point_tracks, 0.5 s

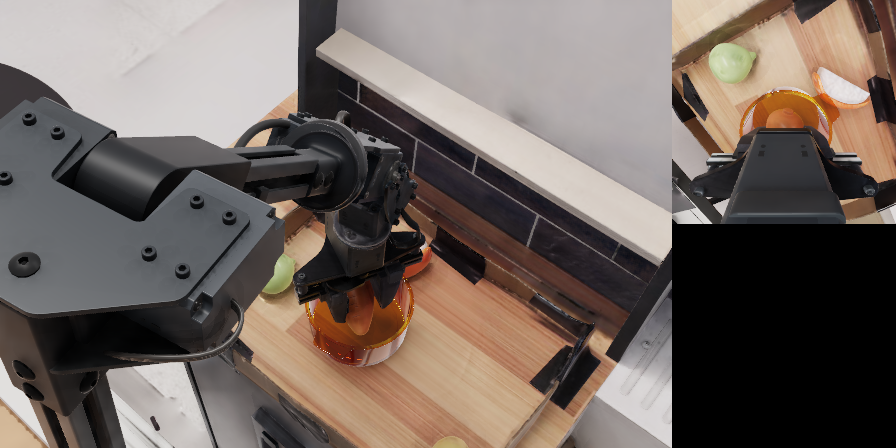R 17 56 656, -1 58 82, 92 -31 23, 28. Camera 619, 0 -57 -82
0: (364.5, 203.2, 0.558)
1: (329.6, 306.5, 0.650)
2: (386.8, 286.1, 0.661)

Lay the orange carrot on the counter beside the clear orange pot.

0: (336.5, 103.5, 0.591)
1: (325.4, 207.5, 0.689)
2: (348.1, 199.6, 0.693)
